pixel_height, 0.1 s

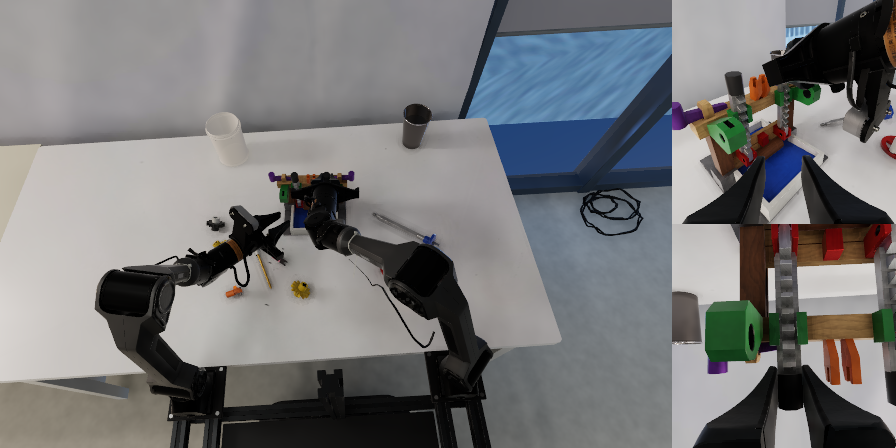R -45 808 584, 2 43 90, -100 0 2, 18. L -160 836 479, 69 25 68, 70 1 -71, 29. Camera 979, -2 87 49, 100 3 0

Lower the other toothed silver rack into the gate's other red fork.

R327180169499499500515 L281221143500500500501
